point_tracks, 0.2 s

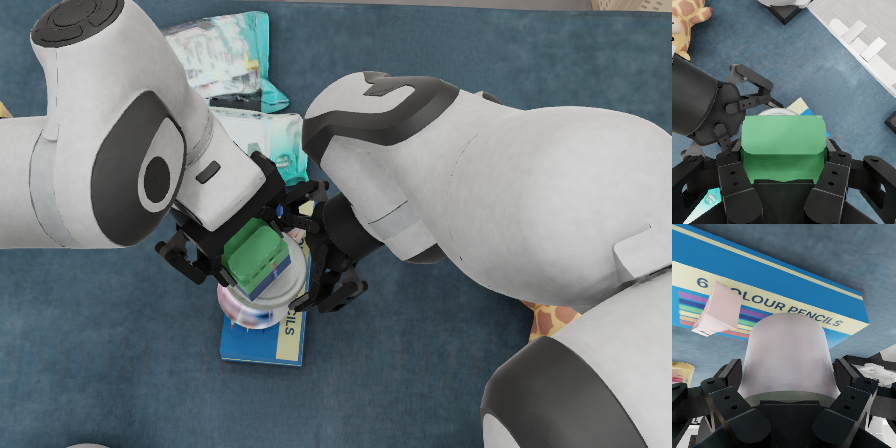R -59 53 944, -66 45 60, 34 89 -30, 81. L -89 28 824, 28 52 81, -69 69 -22, 58. Camera 1027, 0 -31 -95
0: (354.8, 223.1, 0.872)
1: (271.8, 231.0, 0.959)
2: (299.5, 309.3, 0.929)
10: (200.3, 185.1, 0.728)
11: (221.2, 278.3, 0.816)
12: (275.4, 224.9, 0.833)

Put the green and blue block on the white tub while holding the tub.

0: (355.9, 223.0, 0.871)
1: (277.9, 245.6, 0.951)
2: (294.8, 293.7, 0.933)
10: (205.5, 182.3, 0.731)
11: (239.6, 262.7, 0.822)
12: (265.6, 237.0, 0.831)
